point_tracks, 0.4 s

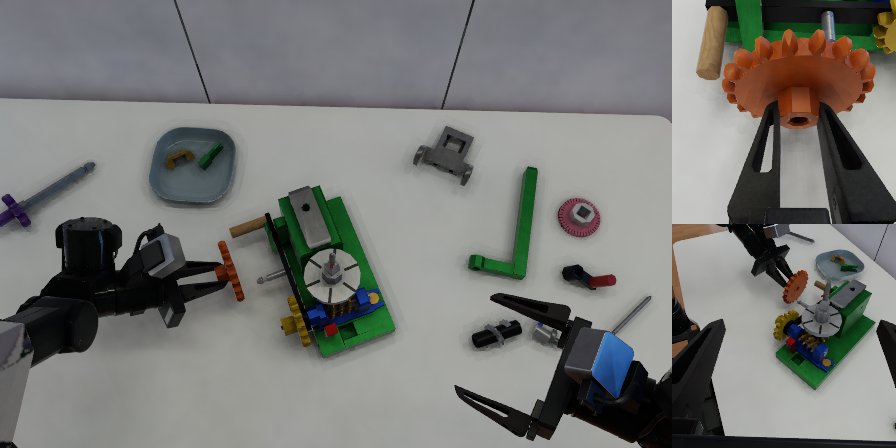R 146 118 590, -87 -32 38, 45 -82 34, 96. L -171 74 869, 83 -11 55, 38 83 -40, 24. Camera 894, 0 -38 -93
0: (617.3, 400.4, 0.545)
1: (464.3, 402.8, 0.570)
2: (508.7, 295.0, 0.610)
10: (129.5, 290.9, 0.803)
11: (220.2, 289.8, 0.860)
12: (210.7, 262.7, 0.878)

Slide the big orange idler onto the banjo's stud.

0: (617.2, 400.3, 0.545)
1: (464.1, 403.2, 0.570)
2: (508.8, 294.5, 0.610)
10: (137.8, 302.3, 0.807)
11: (226.4, 292.8, 0.863)
12: (222.3, 280.5, 0.871)
